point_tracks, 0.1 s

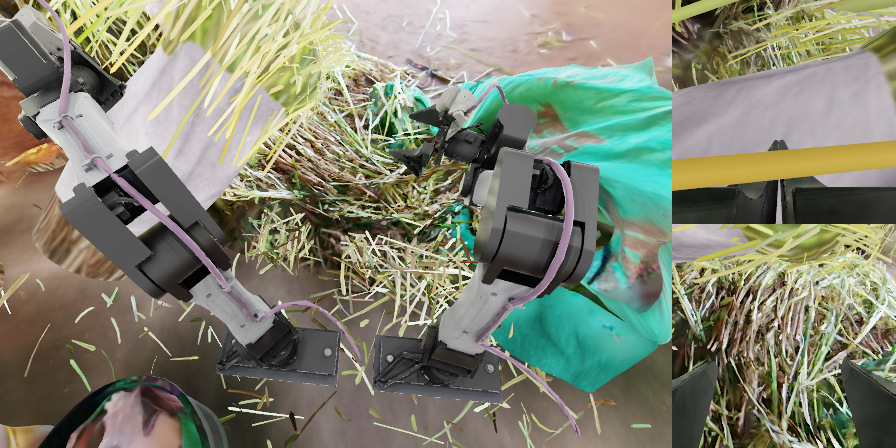R 135 -177 706, -86 -43 27, 48 -85 20, 87. L -398 -254 654, -21 -61 76, 81 -55 -22, 0. Camera 842, -4 -45 -89
0: (463.3, 157.1, 0.674)
1: (392.3, 156.1, 0.696)
2: (416.7, 112.3, 0.717)
10: (97.5, 108.2, 0.562)
11: (120.9, 80.7, 0.652)
12: (113.5, 87.7, 0.656)

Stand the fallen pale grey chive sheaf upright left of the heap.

0: (463.2, 157.1, 0.675)
1: (392.3, 156.2, 0.696)
2: (416.7, 112.4, 0.717)
10: (115.4, 126.0, 0.563)
11: (144.1, 100.5, 0.658)
12: (136.9, 107.4, 0.664)
